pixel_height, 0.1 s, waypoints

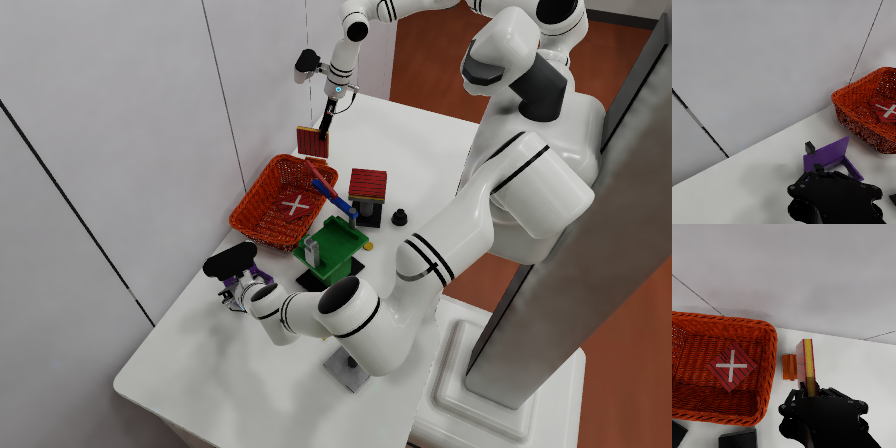R -36 773 975, -23 97 6, 24 0 97, 15. L -225 828 519, -40 71 58, 83 1 56, 0. Camera 912, 0 77 64, 100 0 0

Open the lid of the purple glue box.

R324137134500499499485 L235285083500500500500
